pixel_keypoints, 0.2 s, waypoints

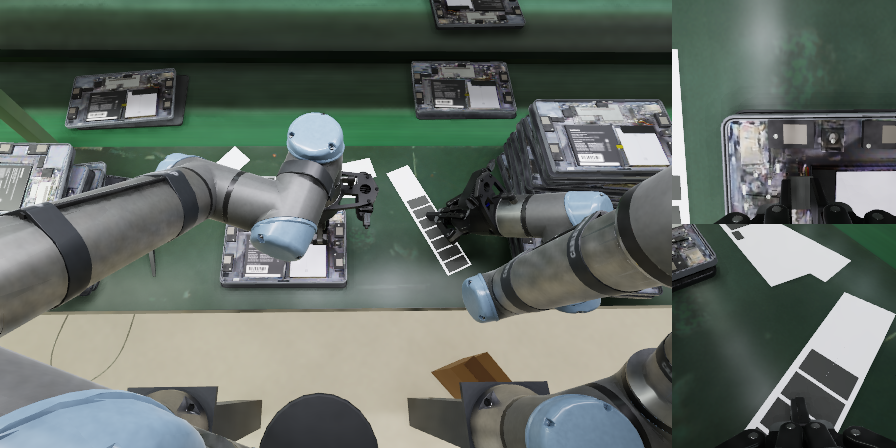R 210 -16 820, -59 -1 81, 50 -79 36, 0. L -31 9 783, -1 40 91, 1 91 -40, 16. Camera 761, 1 -41 -91

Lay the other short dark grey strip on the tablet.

R649485482596491484599480484 L484471509485516512485503504
